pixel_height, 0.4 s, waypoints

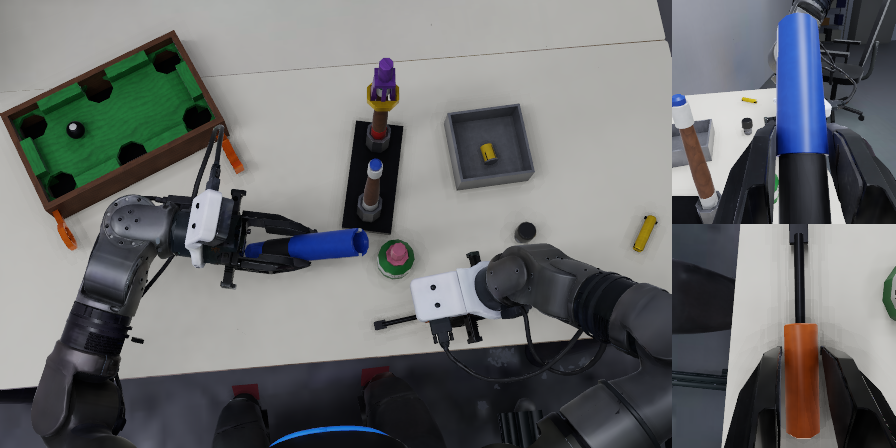R 128 922 141, -43 90 -10, -20 1 98, 19. L -35 754 181, 99 1 -12, -12 -2 -99, 28. Camera 946, 0 96 26, 100 0 0

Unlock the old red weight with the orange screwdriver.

R439310018501500501481 L323236199538487511472
